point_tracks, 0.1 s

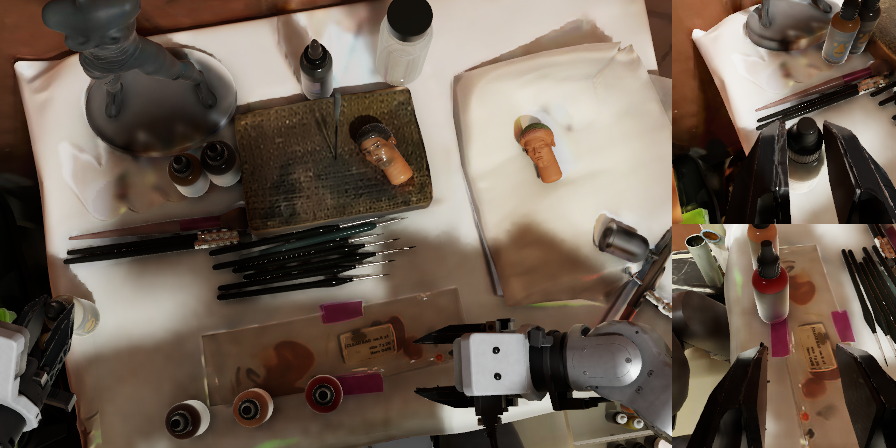R 81 127 767, -84 12 53, -3 -98 17, 37. L -249 77 763, 24 -74 63, 96 26 -7, 20. Camera 870, 0 -16 -99
0: (558.2, 362.0, 0.704)
1: (428.6, 399.3, 0.762)
2: (425.4, 334.4, 0.772)
10: (-12.4, 430.9, 0.687)
11: (76.2, 316.8, 0.761)
12: (34.3, 304.9, 0.764)

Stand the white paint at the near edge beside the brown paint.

0: (558.2, 362.0, 0.704)
1: (428.6, 399.4, 0.762)
2: (425.4, 334.1, 0.772)
10: (-13.1, 494.1, 0.676)
11: (84.9, 377.2, 0.747)
12: (64.9, 366.8, 0.749)
